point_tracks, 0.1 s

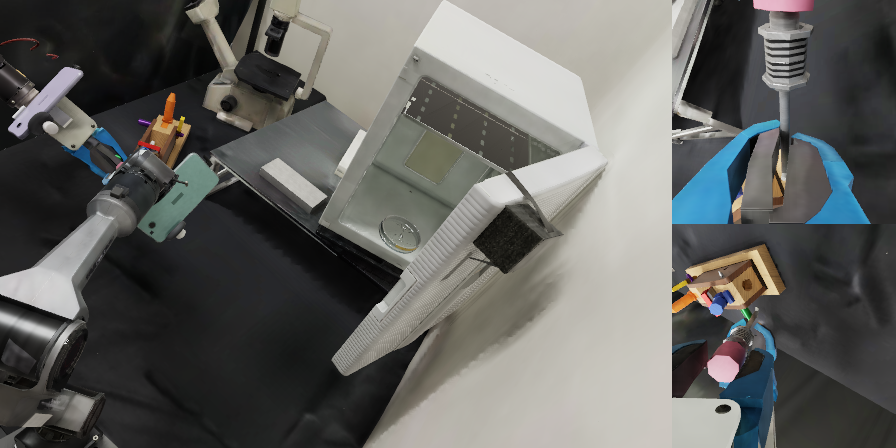R -401 -101 864, -49 -5 87, -58 76 -28, 42. L -451 -110 955, 57 61 56, -57 78 -26, 5. Camera 867, 37 -66 -66
0: (130.7, 167.3, 0.759)
1: (135.8, 158.9, 0.872)
2: (112.7, 182.6, 0.855)
10: (69.4, 130.1, 0.888)
11: (116.3, 176.1, 0.951)
12: (124.8, 167.0, 0.958)

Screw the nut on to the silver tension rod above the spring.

0: (130.6, 165.7, 0.760)
1: (135.8, 156.8, 0.873)
2: (112.8, 181.0, 0.856)
10: (69.3, 130.2, 0.888)
11: (117.2, 175.1, 0.952)
12: (123.9, 168.0, 0.957)
